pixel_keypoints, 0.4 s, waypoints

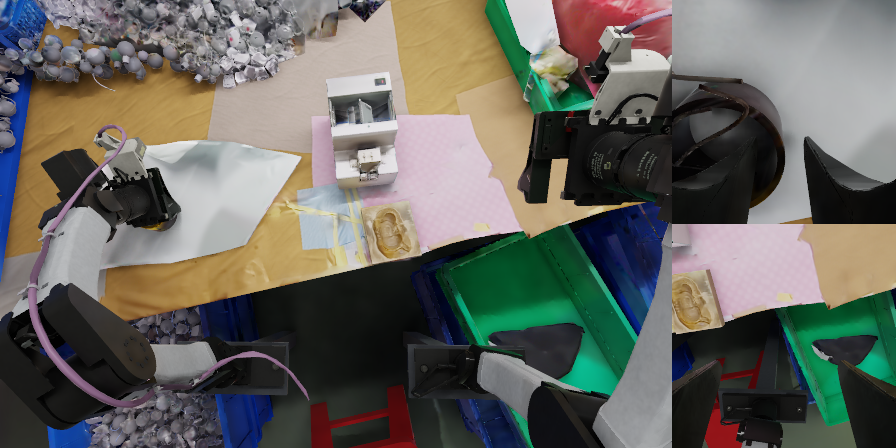R 288 -58 488, 2 -28 96, 100 -2 -3, 87. L -348 -33 781, 11 -27 96, 98 -15 -16, 34. Camera 780, -4 -21 -98

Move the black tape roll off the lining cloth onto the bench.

R786464500 L300501509346476509325481507
